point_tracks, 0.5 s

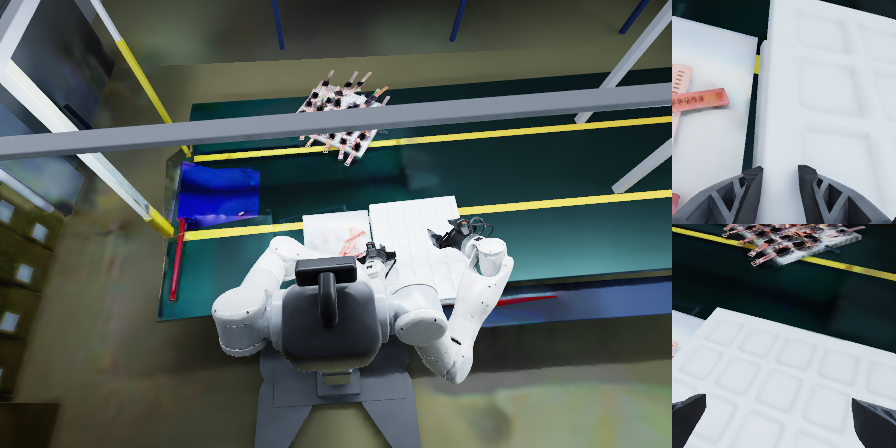R 367 14 1226, -36 -36 86, 89 -42 20, 80. L 164 93 1376, 17 -39 91, 94 -20 -27, 19. Camera 1330, -2 -46 -89
0: (463.5, 241.8, 1.123)
1: (428.6, 234.1, 1.217)
2: (452.1, 222.1, 1.236)
10: (375.5, 262.5, 1.267)
11: (382.4, 246.8, 1.371)
12: (372.9, 248.6, 1.381)

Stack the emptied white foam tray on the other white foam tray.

10: (376.2, 264.6, 1.269)
11: (380.9, 249.2, 1.375)
12: (376.0, 250.2, 1.381)
